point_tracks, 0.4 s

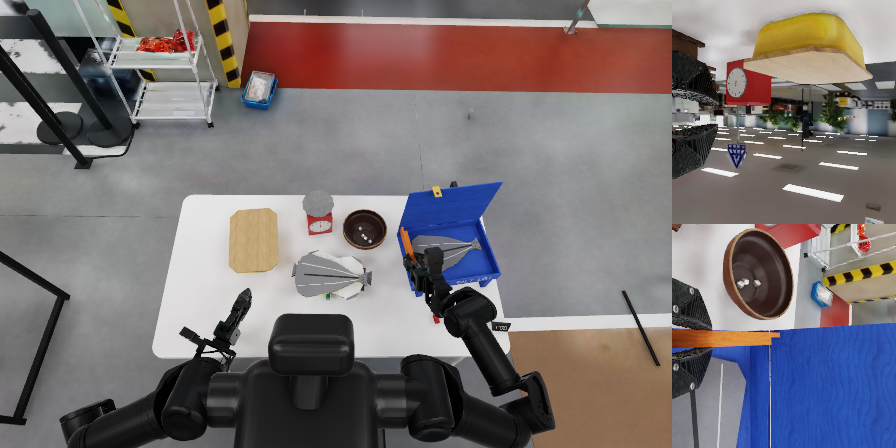R 254 107 1344, -15 -41 90, 99 -13 10, 16. L -277 219 1283, 38 -80 46, 2 -49 -87, 20. Camera 1374, 2 -49 -87
0: (424.6, 274.8, 1.236)
1: (406.8, 256.8, 1.342)
2: (417.2, 255.2, 1.346)
10: (230.6, 327.2, 1.227)
11: (248.2, 290.4, 1.266)
12: (250.3, 294.7, 1.300)

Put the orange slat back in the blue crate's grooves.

0: (423.1, 277.5, 1.253)
1: (408.1, 259.2, 1.360)
2: (413.8, 258.4, 1.362)
10: (230.6, 327.2, 1.227)
11: (248.2, 290.3, 1.265)
12: (250.3, 294.7, 1.301)
